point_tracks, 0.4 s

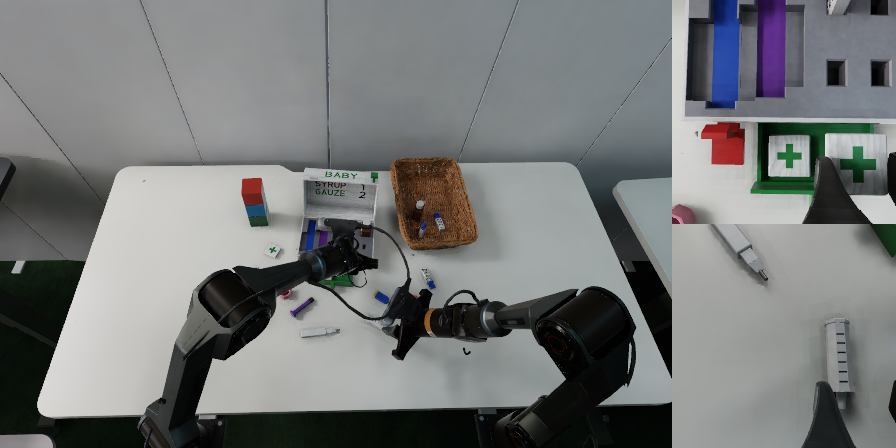R 127 224 939, -52 21 83, 49 -73 48, 36. L 11 95 994, 1 16 99, 100 8 -3, 33. Camera 963, 1 -55 -84
0: (429.1, 322.2, 0.839)
1: (386.5, 333.2, 0.925)
2: (397.0, 312.4, 0.953)
10: (340.4, 259.9, 0.876)
11: (351.5, 264.3, 0.994)
12: (329.7, 262.6, 0.995)

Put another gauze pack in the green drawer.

0: (429.1, 322.2, 0.839)
1: (386.5, 333.1, 0.925)
2: (396.9, 312.4, 0.952)
10: (341.6, 261.9, 0.880)
11: (350.5, 265.7, 0.998)
12: (333.2, 264.2, 0.999)
